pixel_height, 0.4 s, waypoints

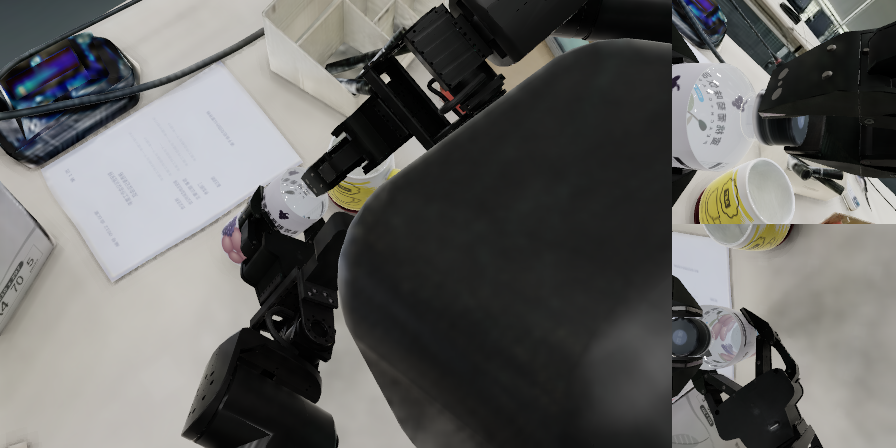R -12 735 408, -54 84 -5, -54 -39 -75, 31. L -62 815 407, -9 34 94, 83 54 -11, 66. Camera 944, 0 90 43, 100 0 0

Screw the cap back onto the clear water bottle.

R326174206464556496469 L285206130500500500459
